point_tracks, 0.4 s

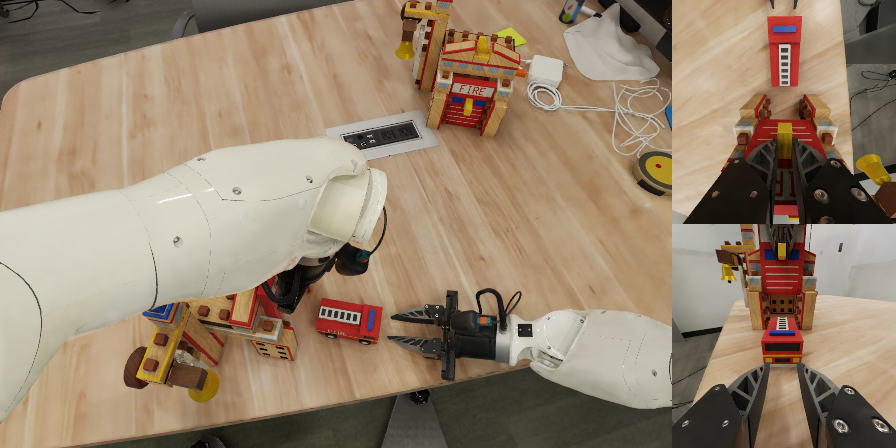R 110 186 726, -94 0 34, 19 -84 51, 29. L -72 82 620, -24 46 85, -19 84 -51, 14. Camera 744, 0 -51 -86
0: (471.6, 337.2, 0.686)
1: (397.6, 344.5, 0.714)
2: (400.7, 317.2, 0.739)
10: (301.8, 245.4, 0.517)
11: (284.8, 289.5, 0.611)
12: (290.5, 268.7, 0.628)

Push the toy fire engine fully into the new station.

0: (471.6, 337.2, 0.686)
1: (397.6, 344.5, 0.714)
2: (400.6, 317.3, 0.739)
10: (302.8, 253.3, 0.536)
11: (287.2, 290.6, 0.634)
12: (290.4, 278.7, 0.644)
